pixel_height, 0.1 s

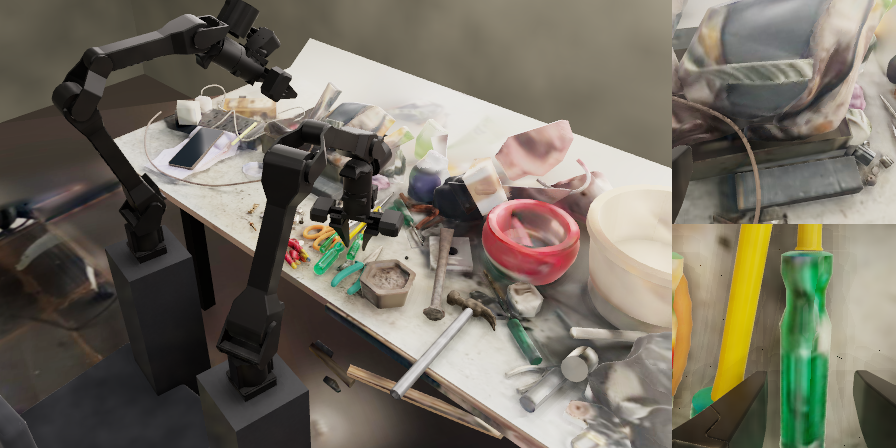R 43 849 1078, 0 100 1, 95 0 -32, 32. L -118 590 1292, 61 65 45, 59 0 -80, 86. Camera 872, 0 59 80, 100 0 0

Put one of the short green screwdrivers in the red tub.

R356246018500501500468 L281087282
